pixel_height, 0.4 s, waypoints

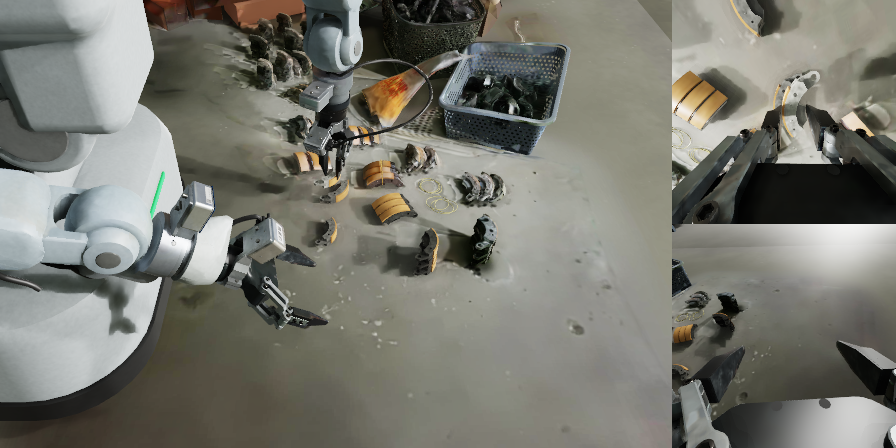R -20 669 559, 81 57 14, 17 1 -99, 101. L -9 844 1029, -1 100 0, -88 0 47, 27. Camera 906, 0 69 72, 100 0 0

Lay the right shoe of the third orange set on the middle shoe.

L333170063500505500478
